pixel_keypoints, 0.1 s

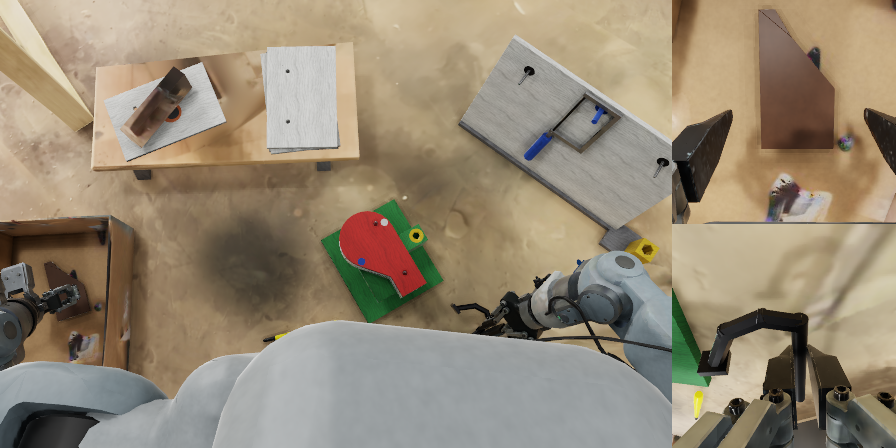R 271 197 1110, -45 37 81, 60 80 -3, 10. L -524 134 1117, -11 -9 99, 94 -32 7, 83. Camera 1190, 0 -20 -98

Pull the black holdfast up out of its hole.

R691639530643658525649672524 L196629500249592500194621500
